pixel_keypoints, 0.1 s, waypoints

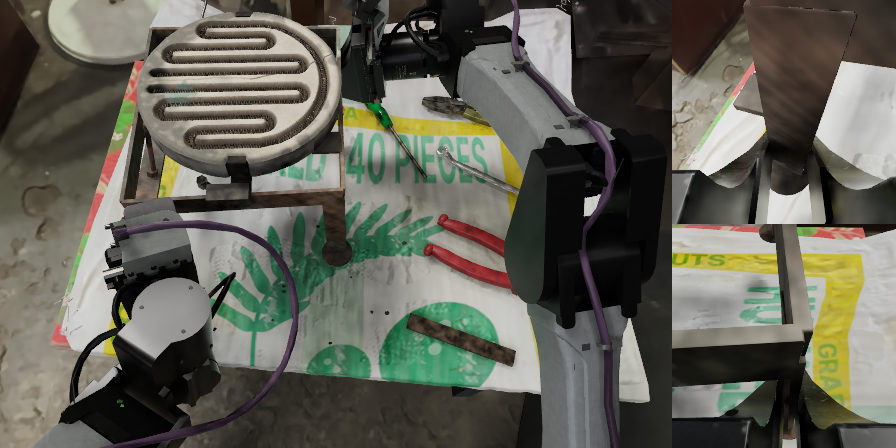R -20 -194 648, -98 2 19, 6 -90 42, 6. L -216 29 549, -43 -72 55, 90 -27 35, 23. Camera 621, 2 -45 -89

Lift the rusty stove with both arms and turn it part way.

R571249462480272456480253450 L346652473324507449306517467
